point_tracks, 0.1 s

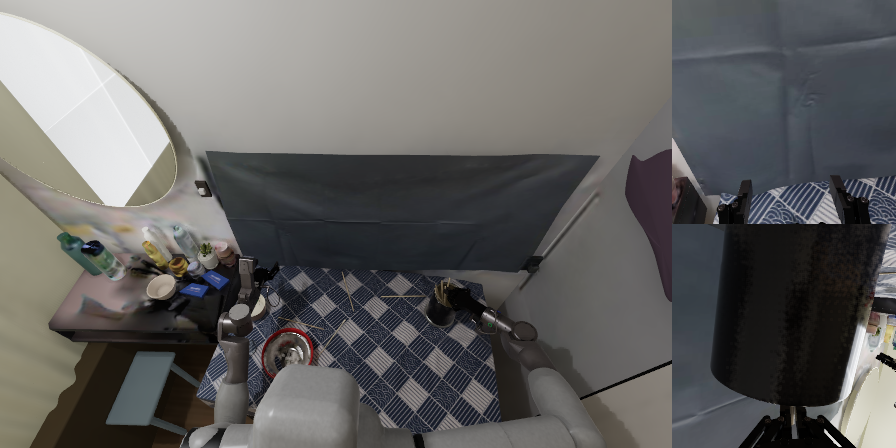R 394 236 1084, -67 -42 61, -70 64 -32, 4. L -259 148 1134, 14 -55 82, 99 9 -11, 70. Camera 1183, -3 -66 -75
0: (479.0, 310.7, 1.011)
1: (448.8, 288.1, 1.088)
2: (444.8, 292.9, 1.080)
10: (254.7, 286.9, 1.035)
11: (278.1, 265.0, 1.129)
12: (254.7, 262.5, 1.139)

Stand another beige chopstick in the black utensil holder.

0: (479.4, 310.9, 1.011)
1: (448.9, 288.7, 1.088)
2: (445.6, 292.6, 1.082)
